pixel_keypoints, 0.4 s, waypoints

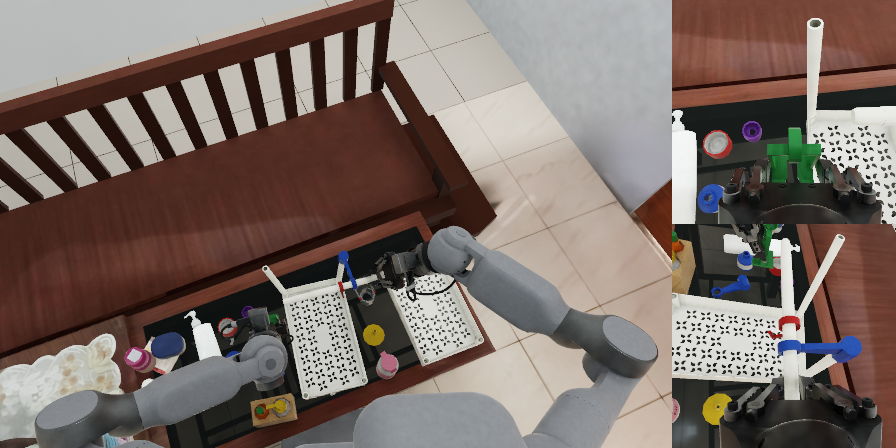R 85 144 1250, -54 30 79, -25 -95 19, 15. L -175 264 1281, -9 -5 99, 97 -24 8, 48. Camera 1461, -1 -44 -90

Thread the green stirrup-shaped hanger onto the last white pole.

R562567500533589501532577499 L439653506445635504436637507
